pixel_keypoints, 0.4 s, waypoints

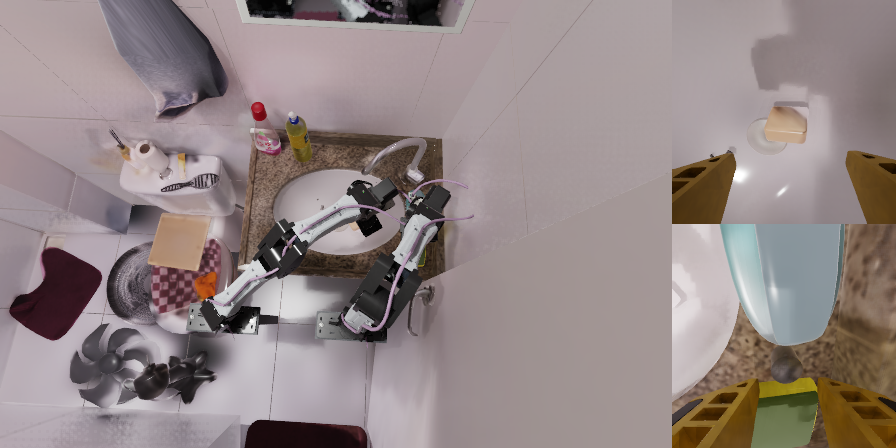R 244 29 1071, 16 18 97, 99 2 -16, 43. L 86 -28 1143, 6 11 99, 50 86 -13, 82. Camera 1248, 0 -26 -97

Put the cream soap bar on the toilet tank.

R586500453570511460595512457 L524479532530514524513471530
